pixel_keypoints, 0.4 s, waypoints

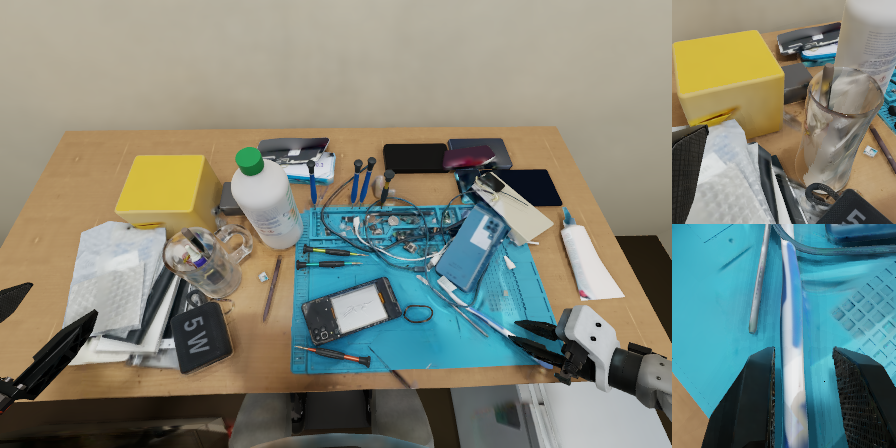R 288 171 439, -56 -9 82, 64 -68 36, 22. L -286 81 281, 32 -68 66, 94 29 -16, 82. Camera 501, 2 -46 -89

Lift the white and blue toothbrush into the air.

R765717568662682551673647554 L099836499258646499179595499
